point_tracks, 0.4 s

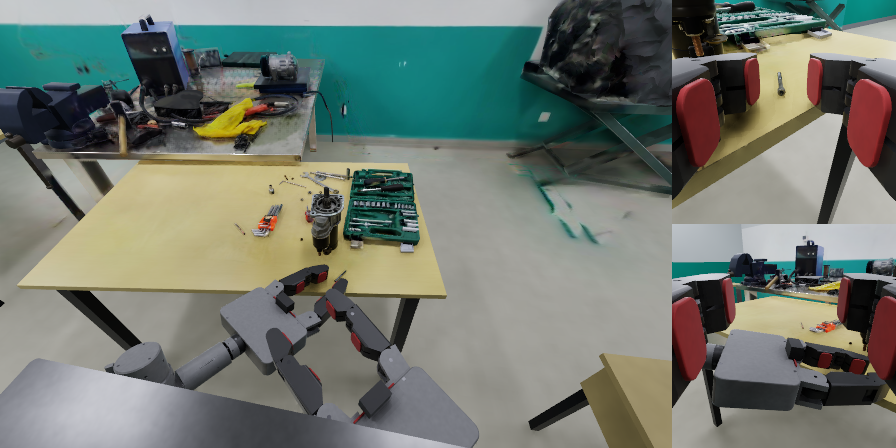R -54 170 514, -62 -56 55, 78 -42 46, 106. L -8 152 796, 67 -33 66, 72 50 -48, 54. Base. Head 11 43. Camera 681, -1 -73 -68
0: (349.7, 377.4, 0.448)
1: (274.3, 341.6, 0.485)
2: (333.6, 300.8, 0.543)
10: (300.0, 301.6, 0.717)
11: (342.9, 287.6, 0.779)
12: (323.7, 271.5, 0.814)
base: (0.000, 0.000, 0.000)
head: (0.185, 0.751)

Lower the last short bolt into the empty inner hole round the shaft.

0: (349.5, 377.5, 0.448)
1: (274.3, 341.6, 0.485)
2: (333.3, 300.9, 0.543)
10: (300.1, 301.7, 0.717)
11: (342.7, 287.4, 0.779)
12: (324.0, 271.8, 0.813)
base: (0.000, 0.000, 0.001)
